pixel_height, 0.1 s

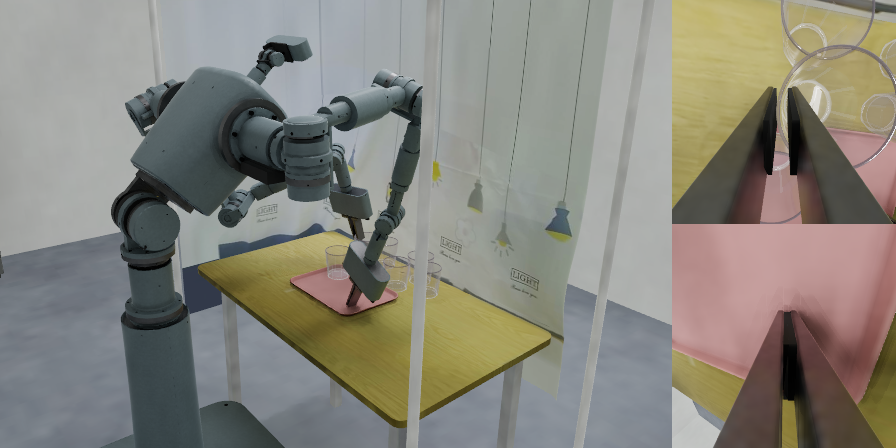R 47 849 1666, -26 90 35, 53 44 -73, 0. L 74 747 1931, 24 96 16, 71 -5 -70, 7. Camera 865, 0 34 94, 100 0 0

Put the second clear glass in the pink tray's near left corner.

R352302016 L356221173500489499493
